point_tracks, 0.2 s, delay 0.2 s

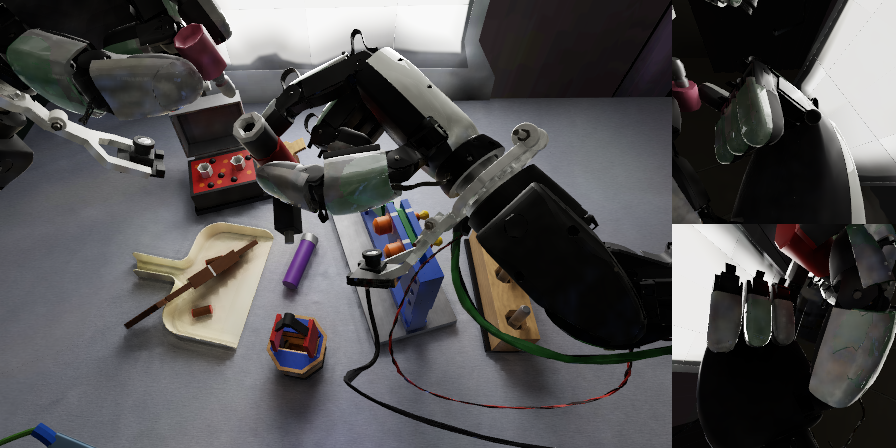R -49 -55 306, -91 -7 -42, 13 89 -43, 23, tips 47 96 69, 48 47 72, 23 73 8, 36 71 -7, 49 71 -22. L -77 -97 226, 75 21 -62, 43 -87 23, 17, tips 28 -95 74, 28 -49 77, 18 -73 13, 35 -70 1, 50 -70 -13. Camera 500, -4 -57 -82
0: (403.4, 171.6, 0.356)
1: (268.8, 129.4, 0.315)
2: (272.3, 175.6, 0.296)
3: (0.047, 0.096, 0.069)
4: (0.048, 0.047, 0.072)
5: (0.023, 0.073, 0.008)
6: (0.036, 0.071, -0.007)
7: (0.049, 0.071, -0.022)
10: (110.6, 59.6, 0.301)
11: (214.9, 26.2, 0.230)
12: (181.1, 77.1, 0.222)
13: (0.028, -0.095, 0.074)
14: (0.028, -0.049, 0.077)
15: (0.018, -0.073, 0.013)
16: (0.035, -0.070, 0.001)
17: (0.050, -0.070, -0.013)

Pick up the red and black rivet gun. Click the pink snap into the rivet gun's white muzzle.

0: (403.6, 166.5, 0.354)
1: (269.6, 134.9, 0.306)
2: (271.4, 156.8, 0.298)
10: (119.7, 61.8, 0.304)
11: (214.9, 43.3, 0.230)
12: (196.7, 71.1, 0.226)
